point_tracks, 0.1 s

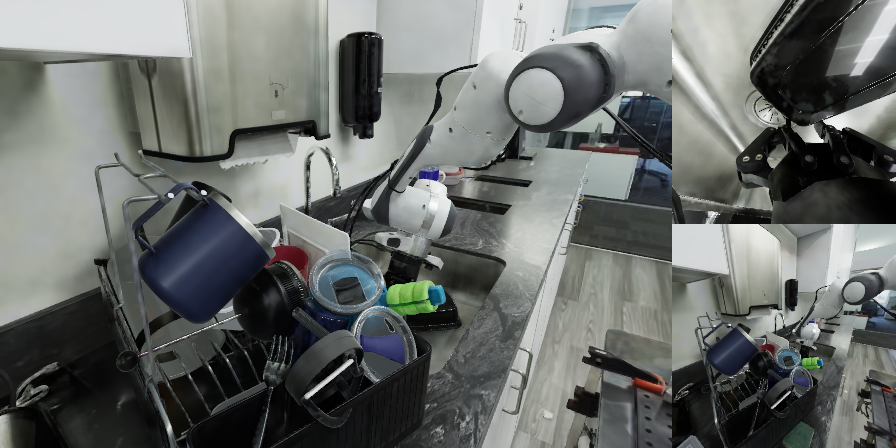R 128 232 963, -30 95 8, 78 29 -55, 46. Camera 586, 0 -94 -35
0: (403.1, 272.0, 0.954)
1: (376.8, 312.3, 0.981)
2: (399.8, 323.5, 0.945)

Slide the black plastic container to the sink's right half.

0: (404.8, 269.4, 0.952)
1: (379.2, 310.6, 0.978)
2: (402.7, 321.2, 0.942)
